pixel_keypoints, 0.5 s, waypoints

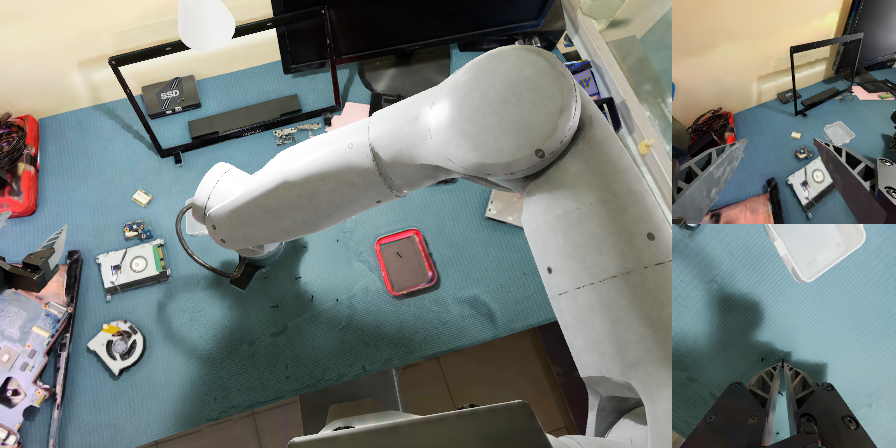R -108 57 814, 0 29 96, 45 -85 26, 3. L -406 4 674, 18 -60 78, 97 24 -4, 78. Camera 824, 0 -29 -96

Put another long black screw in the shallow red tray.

R444520489448557492454542490
